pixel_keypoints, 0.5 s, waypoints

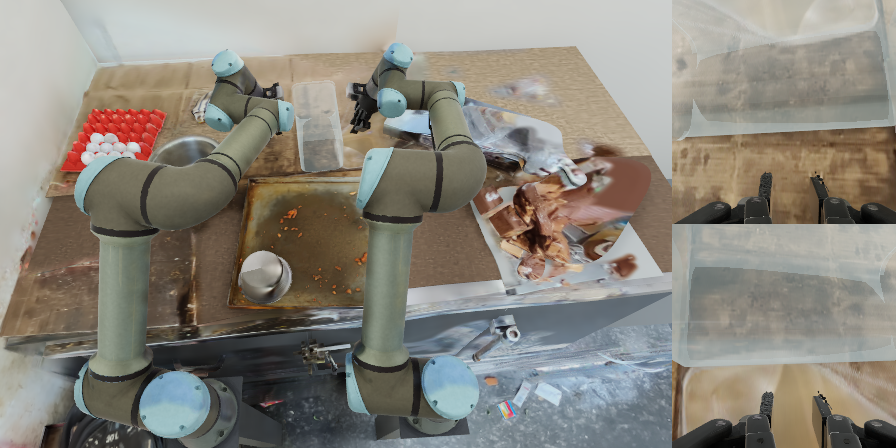R 62 -326 1304, -35 39 85, -4 -92 40, 30. L -191 -314 1282, 30 32 90, 9 93 -36, 29. Camera 1051, -1 -51 -86

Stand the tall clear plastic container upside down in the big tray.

R530314518516356520515341515 L431327527448369524447347526
